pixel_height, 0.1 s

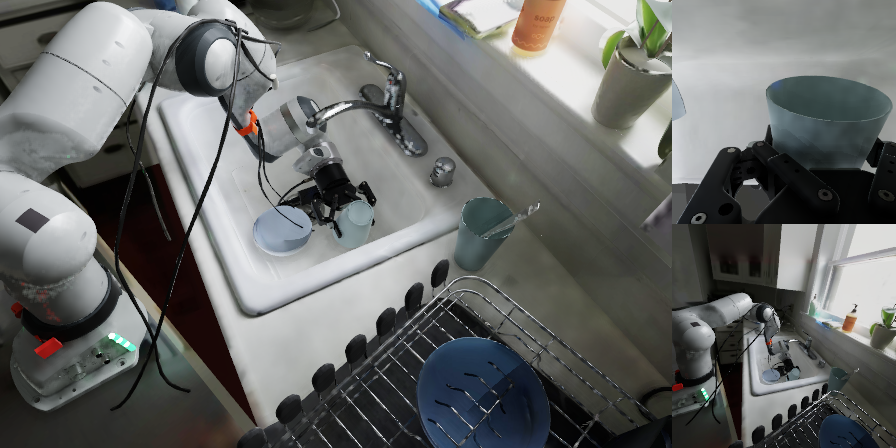R 47 852 587, 41 20 -89, 91 0 42, 79. Camera 932, 0 82 58, 100 0 0

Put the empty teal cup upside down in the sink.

R356231078500500500509
